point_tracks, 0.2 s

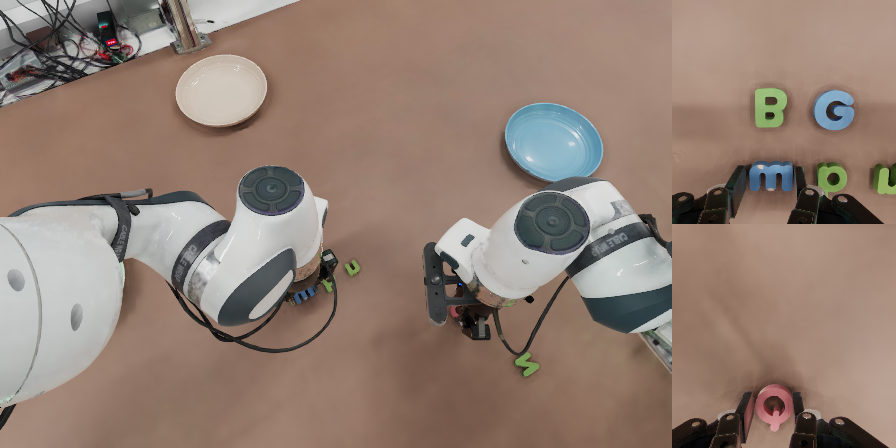R 219 148 750, 0 43 90, 0 -90 43, 33. L -58 121 762, 0 43 90, 87 -45 22, 40. Camera 759, 1 -42 -91
0: (483.1, 288.7, 0.642)
1: (463.4, 324.0, 0.739)
2: (459.6, 294.0, 0.761)
10: (298.2, 269.7, 0.654)
11: (318.1, 284.0, 0.769)
12: (288.2, 300.3, 0.756)

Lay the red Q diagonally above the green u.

0: (485.6, 286.5, 0.634)
1: (464.2, 312.8, 0.738)
2: (462.7, 301.2, 0.747)
10: (297.8, 268.0, 0.644)
11: (319.6, 281.9, 0.760)
12: (286.1, 300.1, 0.746)
